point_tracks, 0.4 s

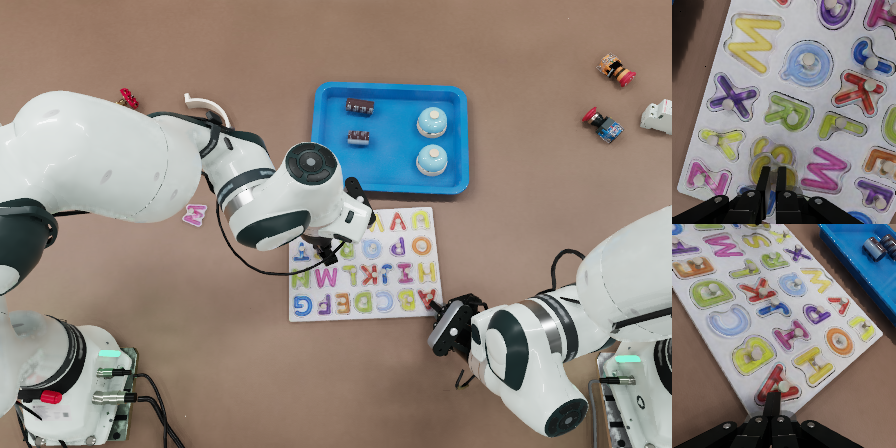R 194 159 1026, -32 -30 90, 53 -85 -9, 0. L -30 46 1049, 2 37 93, 39 85 -35, 9. Camera 1043, -3 -35 -93
0: (471.6, 337.3, 0.918)
1: (434.3, 311.3, 1.027)
2: (440.1, 302.5, 1.025)
10: (317.7, 224.7, 0.938)
11: (323.4, 253.7, 1.044)
12: (317.8, 240.9, 1.054)

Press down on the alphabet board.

0: (472.3, 340.1, 0.927)
1: (435.3, 314.6, 1.037)
2: (440.9, 305.9, 1.035)
10: (318.6, 227.2, 0.951)
11: (324.5, 252.6, 1.060)
12: (319.5, 244.4, 1.066)
